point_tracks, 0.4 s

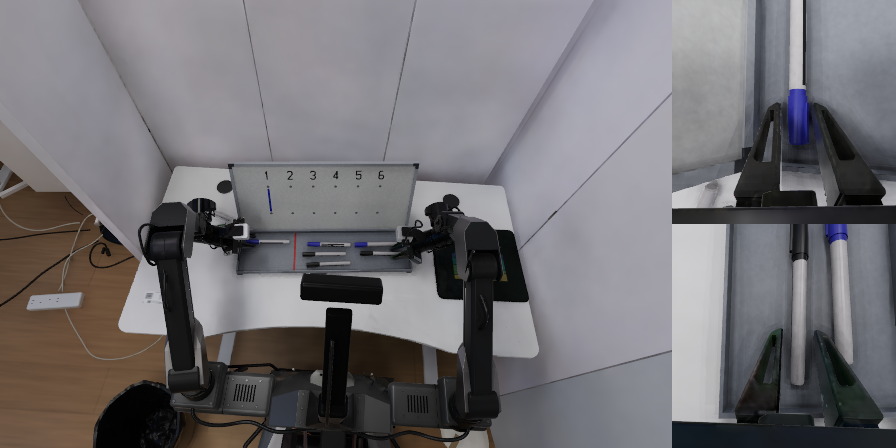R 184 90 1153, -73 34 60, 1 -86 50, 24. L -267 53 1157, 67 16 72, 4 97 -25, 23. Camera 1059, 3 -51 -86
0: (427.9, 240.8, 1.081)
1: (394.9, 259.1, 1.142)
2: (393.9, 246.3, 1.164)
10: (216.9, 235.7, 1.070)
11: (251.3, 247.6, 1.151)
12: (251.6, 234.2, 1.162)

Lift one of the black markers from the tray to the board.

0: (427.8, 241.5, 1.085)
1: (394.6, 256.2, 1.151)
2: (394.2, 250.5, 1.161)
10: (212.9, 235.2, 1.008)
11: (251.1, 244.0, 1.091)
12: (252.0, 225.8, 1.089)
